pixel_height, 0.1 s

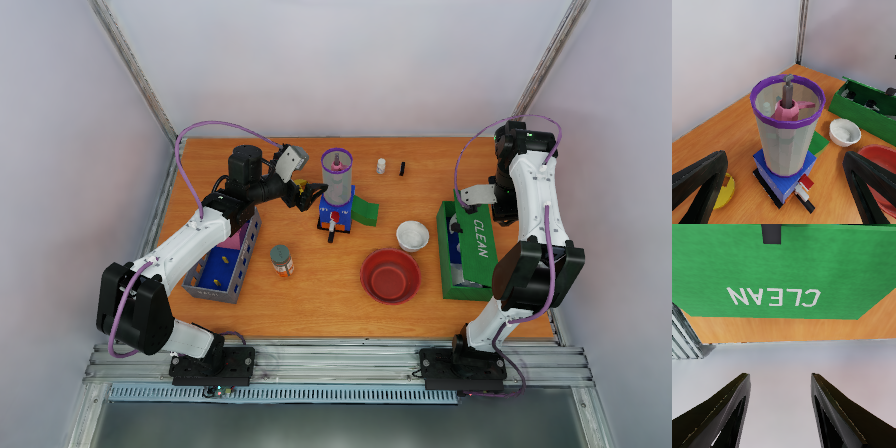R 387 741 460, 26 96 0, 5 -1 100, 45. L -68 689 539, 76 35 55, 60 -2 -80, 91. Camera 966, -1 86 51, 100 1 0

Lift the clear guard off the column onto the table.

R503214224500500500501 L314173280504503498501
